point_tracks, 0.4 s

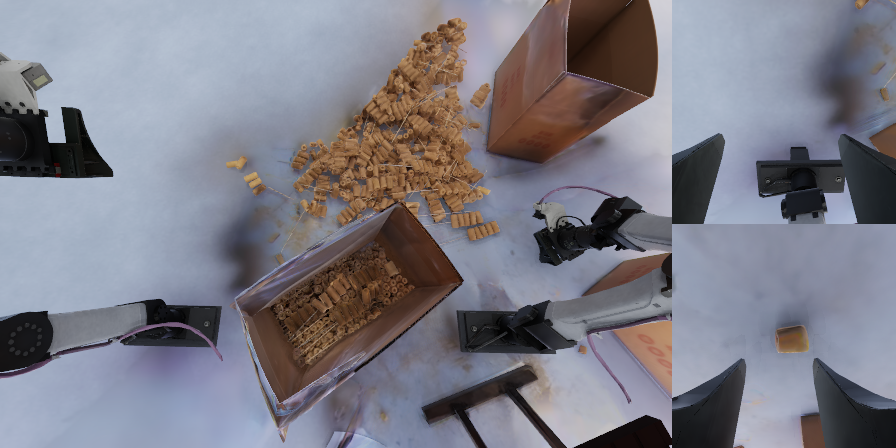R 632 90 797, 0 18 98, 89 -46 8, 51. L -445 -98 468, 3 -18 98, 100 4 -2, 87. Camera 830, -1 -28 -96
0: (586.3, 250.9, 0.679)
1: (539.5, 259.9, 0.794)
2: (559.1, 248.7, 0.800)
10: (-8.6, 165.8, 0.350)
11: (110.4, 168.8, 0.467)
12: (50.4, 166.7, 0.469)

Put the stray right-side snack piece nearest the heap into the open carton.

0: (584.4, 247.8, 0.693)
1: (538.2, 257.7, 0.807)
2: (557.5, 246.7, 0.814)
10: (-8.6, 165.8, 0.350)
11: (110.5, 168.8, 0.467)
12: (50.6, 166.7, 0.469)
